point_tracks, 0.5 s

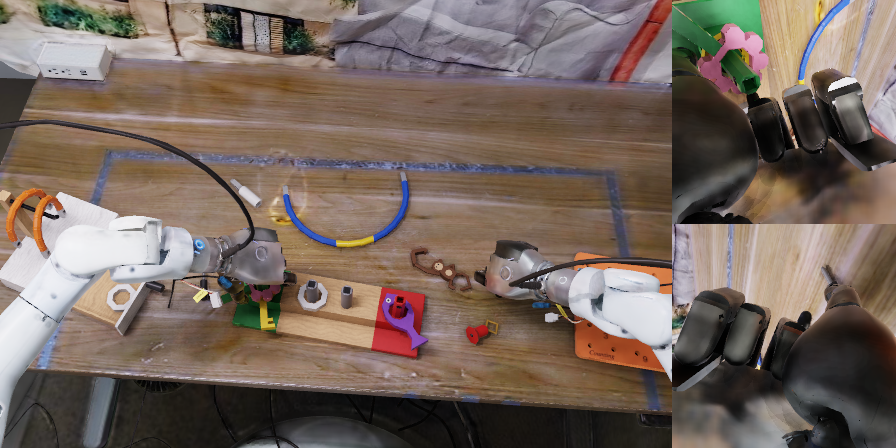R 305 96 1169, 23 7 97, 88 40 -24, 27, tips -1 -143 243, -1 -180 244, 9 -146 145, 33 -145 138, 48 -147 128. L -126 110 1134, -11 30 95, 91 -36 22, 62, tips -44 134 234, -43 208 234, -13 155 133, 7 158 128, 24 168 121. Camera 1105, 0 -52 -86
0: (509.5, 278.6, 1.052)
1: (495.3, 272.5, 1.174)
2: (520.4, 283.6, 1.163)
3: (-0.001, -0.143, 0.243)
4: (-0.001, -0.180, 0.244)
5: (0.009, -0.146, 0.145)
6: (0.033, -0.145, 0.138)
7: (0.048, -0.147, 0.128)
10: (262.6, 271.5, 1.020)
11: (284.7, 278.8, 1.143)
12: (240.0, 296.9, 1.125)
13: (-0.044, 0.134, 0.234)
14: (-0.043, 0.208, 0.234)
15: (-0.013, 0.155, 0.133)
16: (0.007, 0.158, 0.128)
17: (0.024, 0.168, 0.121)

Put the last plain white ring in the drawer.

0: (509.4, 278.8, 1.052)
1: (494.8, 272.3, 1.175)
2: (521.0, 283.9, 1.163)
3: (0.000, -0.143, 0.243)
4: (-0.001, -0.180, 0.243)
10: (266.1, 258.3, 0.980)
11: (290.6, 268.8, 1.102)
12: (242.7, 289.1, 1.083)
